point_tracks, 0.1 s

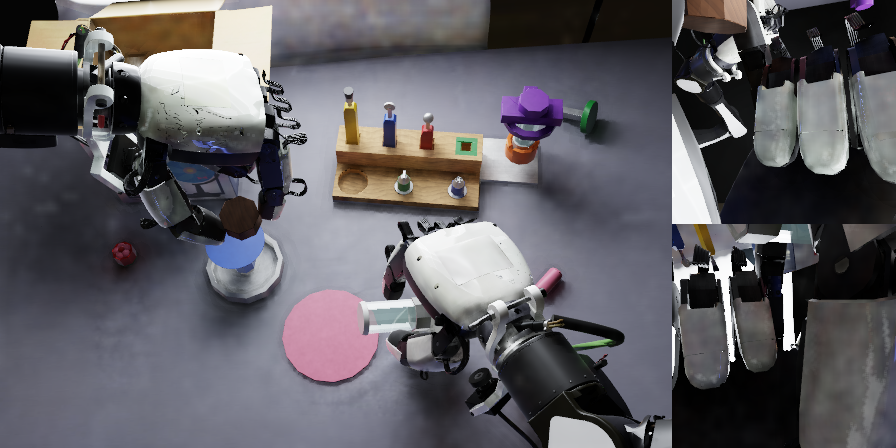R 56 86 671, -80 26 54, 11 95 -29, 26, tips 40 97 68, 43 45 73, 22 73 5, 37 71 -9, 48 71 -25. L -77 -4 588, 37 91 21, 92 -39 10, 29, tips 45 -98 70, 44 -43 73, 22 -72 11, 34 -72 -3, 47 -70 -18. Camera 712, -8 -47 -88
0: (515.1, 288.6, 0.607)
1: (392.2, 290.9, 0.678)
2: (398.9, 339.4, 0.665)
3: (0.040, 0.097, 0.068)
4: (0.043, 0.045, 0.073)
5: (0.022, 0.073, 0.005)
6: (0.037, 0.071, -0.009)
7: (0.048, 0.071, -0.025)
10: (182.5, 81.5, 0.563)
11: (269.8, 207.9, 0.591)
12: (214.5, 231.1, 0.586)
13: (0.045, -0.098, 0.070)
14: (0.044, -0.043, 0.073)
15: (0.022, -0.072, 0.011)
16: (0.034, -0.072, -0.003)
17: (0.047, -0.070, -0.018)

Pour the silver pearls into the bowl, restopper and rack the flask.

0: (502.3, 282.6, 0.589)
1: (385.3, 292.0, 0.668)
2: (393.4, 332.0, 0.660)
3: (0.040, 0.097, 0.067)
10: (182.0, 81.4, 0.563)
11: (262.0, 210.8, 0.590)
12: (221.6, 227.8, 0.586)
